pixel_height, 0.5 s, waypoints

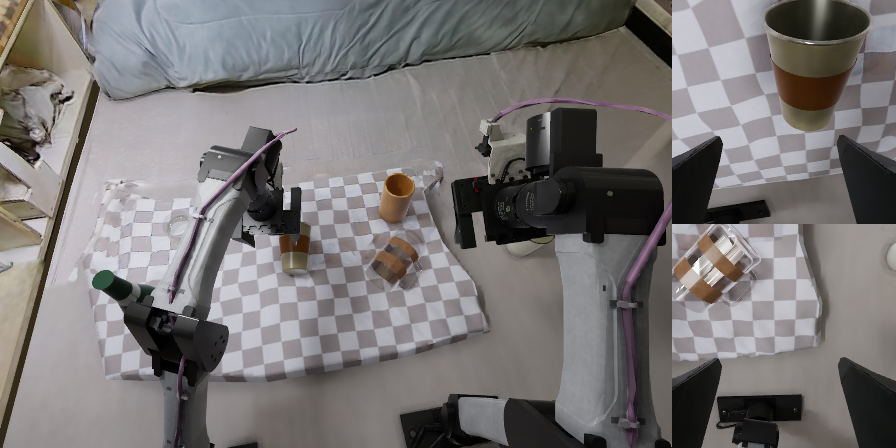R 245 498 265, -6 87 48, 99 -2 15, 87. L -132 644 325, 8 98 17, 100 -8 2, 87. Camera 755, 0 87 49, 100 0 0

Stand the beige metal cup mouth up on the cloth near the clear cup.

L289242093497498499500
